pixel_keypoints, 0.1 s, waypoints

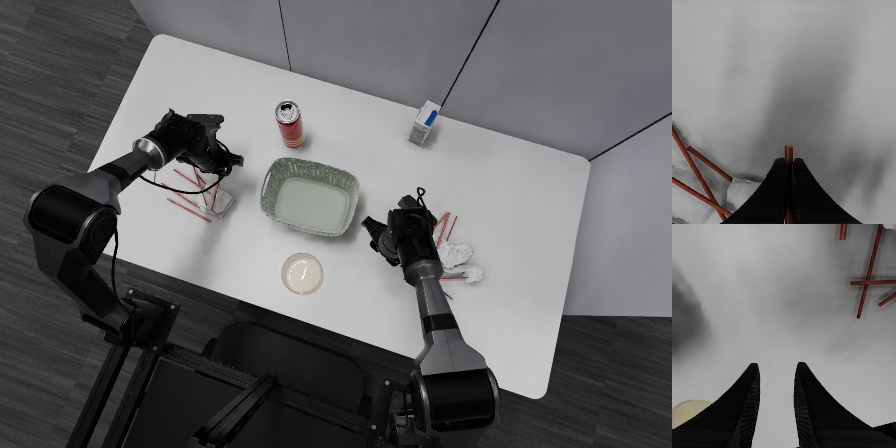R 107 57 844, -5 25 97, 74 66 -13, 18. L -276 -132 947, 3 17 98, 100 7 -4, 2. Camera 945, 0 -22 -98

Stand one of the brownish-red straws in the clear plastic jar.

R583506529564520524577532525 L379404441404423449398421450
